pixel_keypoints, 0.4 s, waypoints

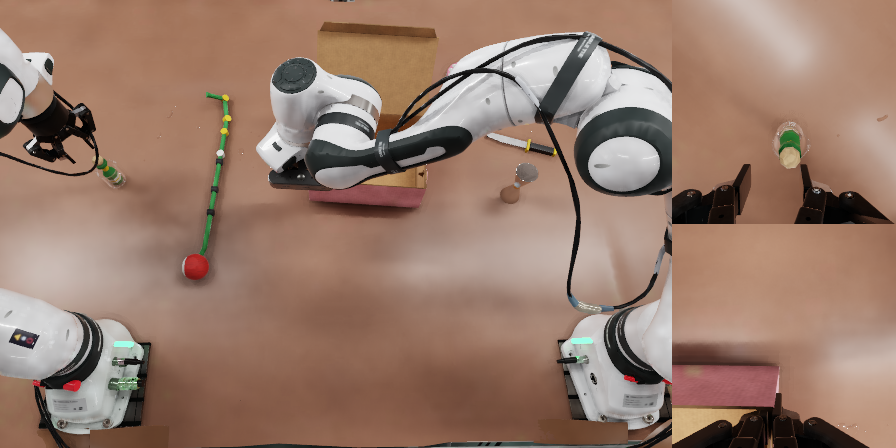R -58 -99 1044, 1 38 93, -100 -4 2, 6. L -541 -154 1000, 0 36 93, 70 -67 26, 45. Camera 1020, -1 -37 -93

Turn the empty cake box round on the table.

R466389509475431509466431508 L212341500255377499232403500
